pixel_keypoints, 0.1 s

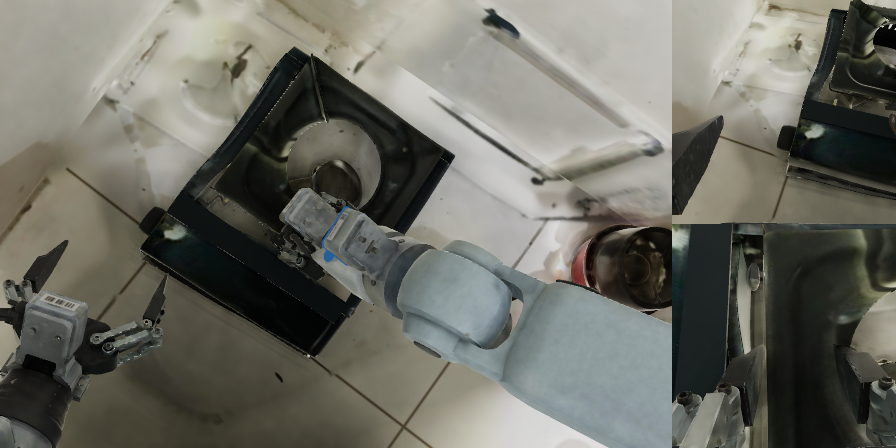R -66 -8 781, -57 -26 78, 56 -82 13, 45. L -216 34 629, 20 -70 69, 95 32 5, 101. Camera 869, 11 -9 -99

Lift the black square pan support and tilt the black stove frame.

R504534490443503496453483488 L223703500
